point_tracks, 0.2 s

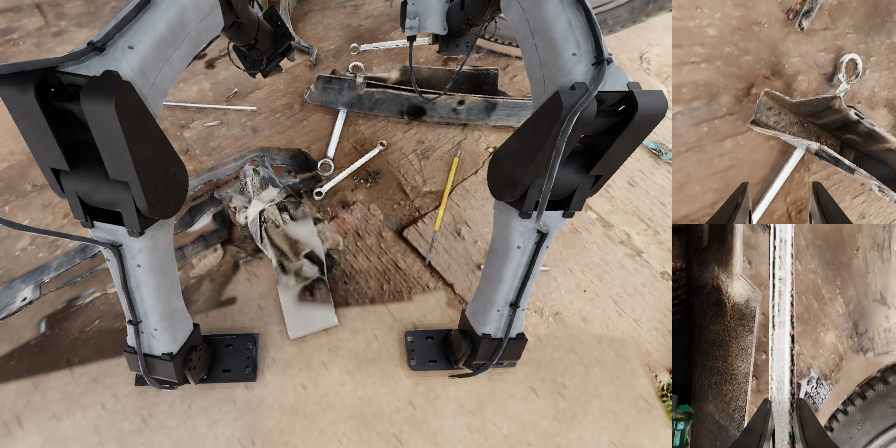R 197 -374 562, -17 -27 95, -3 -96 -28, 12. L -104 -329 564, 27 -18 95, 80 -50 -33, 30. Camera 598, 2 -33 -94
0: (471.7, 10.4, 0.448)
1: (433.5, 46.7, 0.566)
2: (434.6, 28.4, 0.557)
10: (250.7, 33.1, 0.450)
11: (293.5, 52.5, 0.555)
12: (275.1, 69.4, 0.572)

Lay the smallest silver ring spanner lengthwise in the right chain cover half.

0: (461.6, 28.7, 0.484)
1: (424.5, 63.3, 0.601)
2: (424.2, 53.2, 0.598)
10: (232.0, 29.9, 0.451)
11: (280.7, 49.7, 0.554)
12: (260.8, 62.5, 0.571)
